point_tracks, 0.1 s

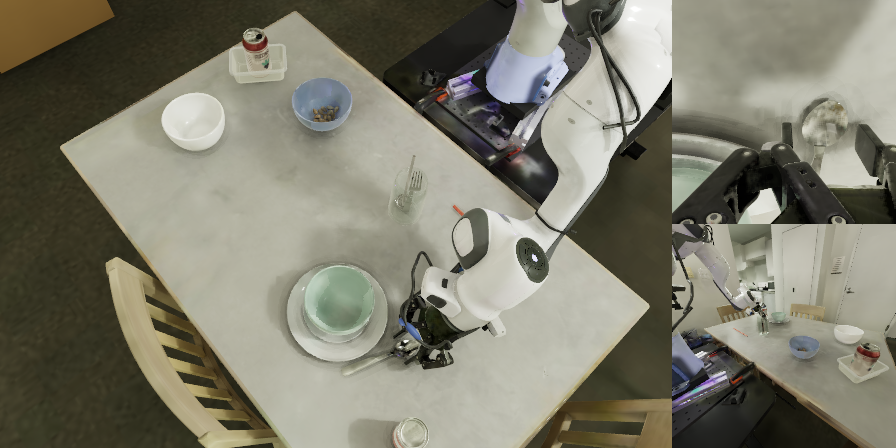R 137 246 976, -48 56 68, 36 83 -43, 50. Camera 994, 0 -47 -88
0: (442.7, 322.4, 0.895)
1: (397.8, 331.6, 0.991)
2: (412.5, 364.7, 0.961)

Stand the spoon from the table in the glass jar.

0: (443.3, 322.6, 0.894)
1: (399.0, 331.4, 0.992)
2: (413.2, 364.5, 0.962)
